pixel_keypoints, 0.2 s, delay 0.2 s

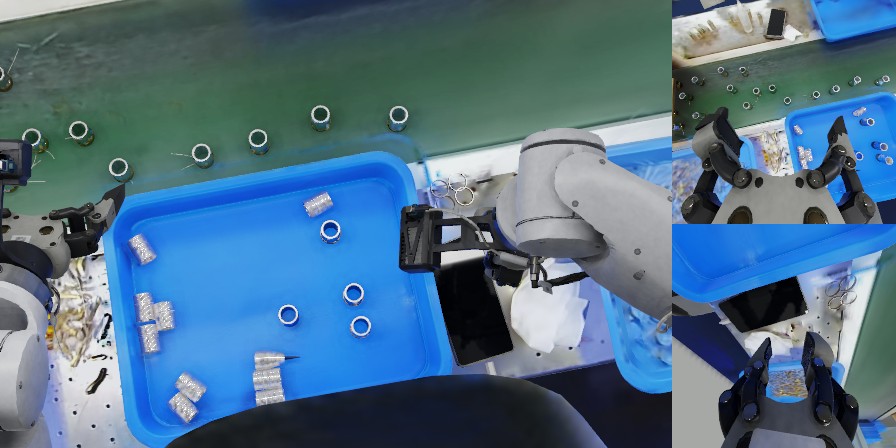R 181 30 972, -7 23 97, 6 -97 24, 43. L -280 -37 848, 1 -65 76, 100 2 1, 121. Camera 1039, 0 -23 -97

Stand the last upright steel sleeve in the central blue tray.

R708467505704540506692467504
